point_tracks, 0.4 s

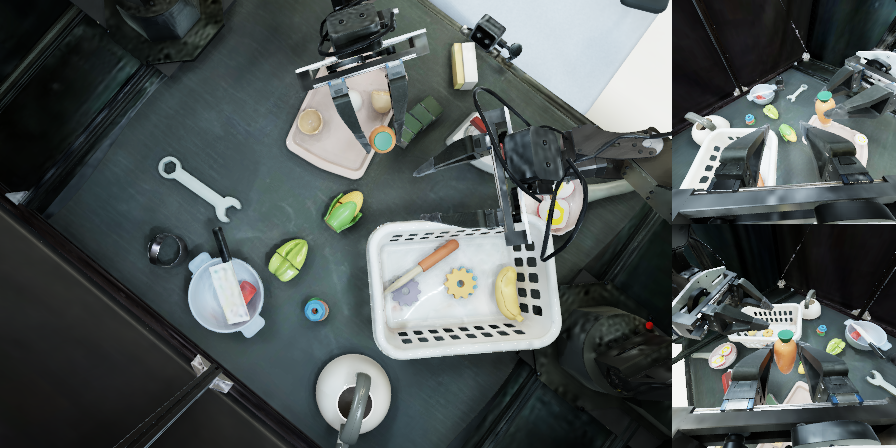R 56 -103 531, 28 92 27, -96 26 13, 29. L 110 -36 525, -91 14 39, -12 -99 8, 45. Camera 757, 0 -8 -100
0: (355.4, 37.9, 0.499)
1: (401.7, 133.8, 0.528)
2: (362.5, 145.1, 0.534)
10: (534.6, 175.7, 0.478)
11: (422.9, 167.9, 0.528)
12: (430.5, 221.1, 0.522)

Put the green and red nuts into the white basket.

0: (326.3, 32.0, 0.542)
1: (366.7, 120.0, 0.582)
2: (352.7, 125.5, 0.585)
10: (419.7, 241.2, 0.452)
11: (365.8, 254.3, 0.564)
12: (372.9, 303.9, 0.537)
